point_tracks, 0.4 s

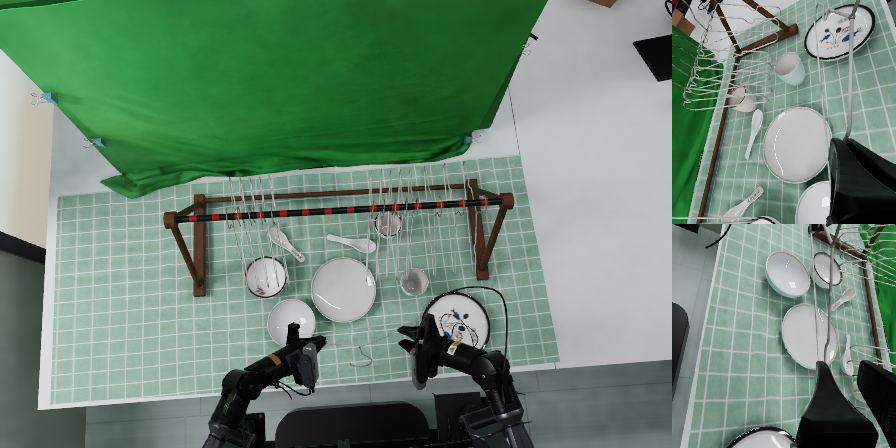R 157 257 1252, -67 -13 73, -10 -96 -26, 26. L -37 272 1273, 68 -26 68, 9 96 27, 2. Camera 1524, 0 -24 -97
0: (448.2, 353.0, 1.164)
1: (405.6, 346.1, 1.258)
2: (404.3, 327.9, 1.246)
10: (280.9, 364.0, 1.191)
11: (320.5, 345.9, 1.276)
12: (319.5, 337.2, 1.270)

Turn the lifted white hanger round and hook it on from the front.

0: (444.3, 351.6, 1.173)
1: (402.2, 345.2, 1.267)
2: (400.9, 326.8, 1.255)
10: (280.9, 363.9, 1.191)
11: (320.4, 345.5, 1.276)
12: (319.5, 337.7, 1.270)
